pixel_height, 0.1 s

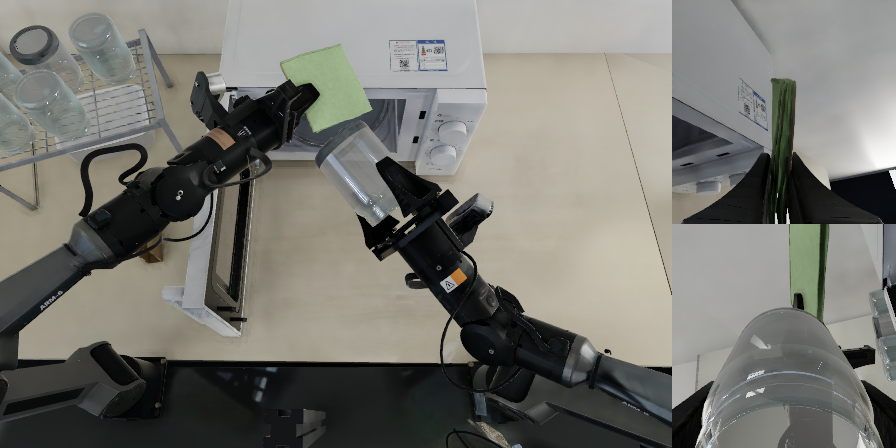R 37 508 258, -62 -22 75, -38 92 -4, 74. L -48 501 386, 65 22 73, 43 -90 -11, 8. Camera 866, -2 93 38, 100 2 0

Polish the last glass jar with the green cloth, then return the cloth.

R376183362500501502459 L286082360496500518492
